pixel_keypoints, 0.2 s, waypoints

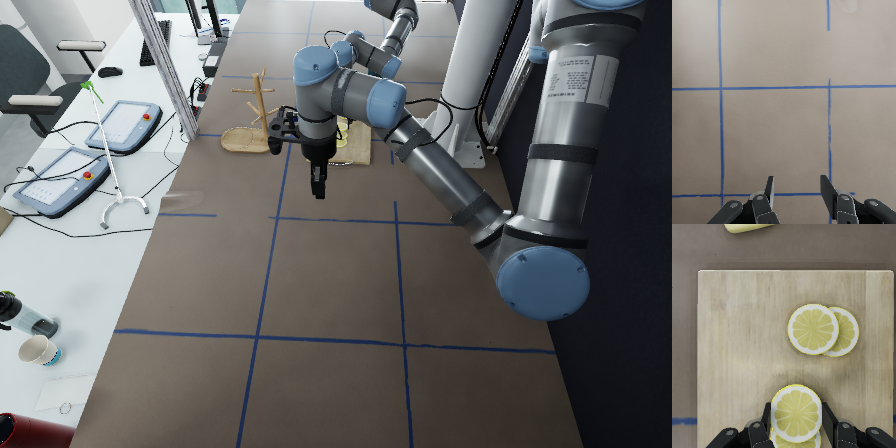R 19 -386 1451, 0 58 81, 100 5 -4, 57. L -36 -88 865, 0 58 81, 5 -81 58, 56. Camera 999, 0 -58 -82

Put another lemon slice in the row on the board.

R505318502500356502509356503 L483387498486425501484465497
